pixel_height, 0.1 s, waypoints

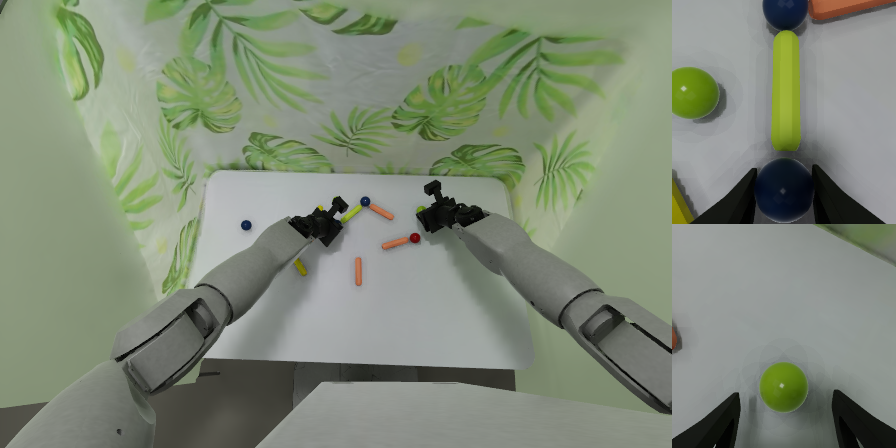R 272 945 439, -30 80 52, 87 0 50, 57. L -10 965 403, 47 78 41, 65 0 -76, 34. Base. Head 0 66. Camera 984, -1 92 39, 100 1 0

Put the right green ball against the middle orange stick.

R425211037500499500501 L337225020500500500490 B500500500
